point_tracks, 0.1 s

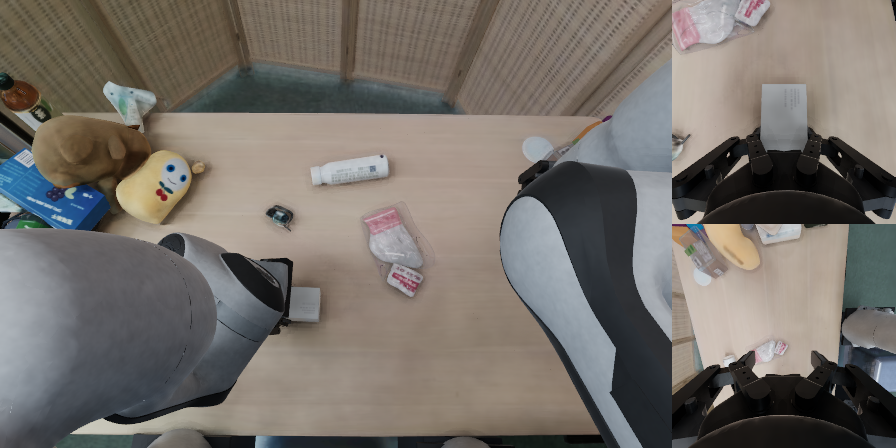R 239 24 513, -2 35 94, -5 94 -35, 85. L -100 156 772, 34 35 87, -4 93 -36, 56. Camera 797, 0 -36 -93
0: (573.1, 206.9, 0.401)
1: (515.2, 205.5, 0.532)
2: (524.3, 282.4, 0.495)
10: (252.6, 291.8, 0.667)
11: (283.2, 323.8, 0.758)
12: (286.6, 284.7, 0.785)

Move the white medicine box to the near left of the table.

10: (253.9, 291.9, 0.668)
11: (285.2, 313.9, 0.766)
12: (286.8, 295.3, 0.779)
